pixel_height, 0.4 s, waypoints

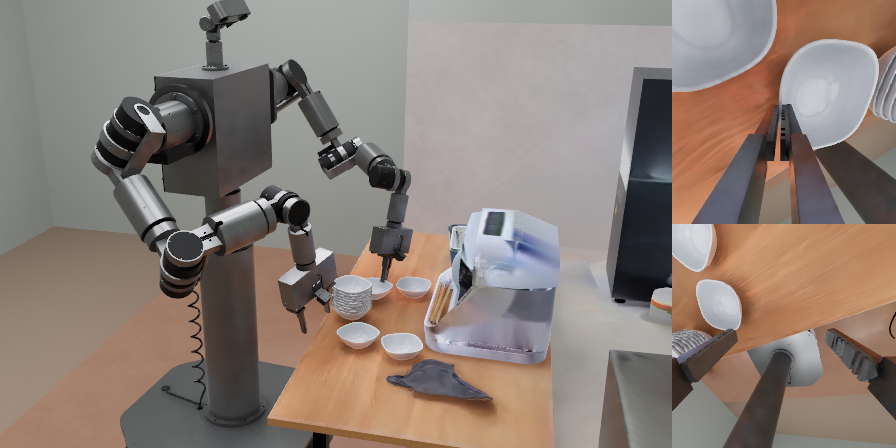R -48 784 1506, 12 97 19, -62 23 -75, 78. L 141 869 1925, -18 96 -22, -63 -28 -73, 3. Camera 922, 0 34 94, 100 0 0

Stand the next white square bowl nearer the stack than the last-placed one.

R315318138500500500499 L384279046500500499497
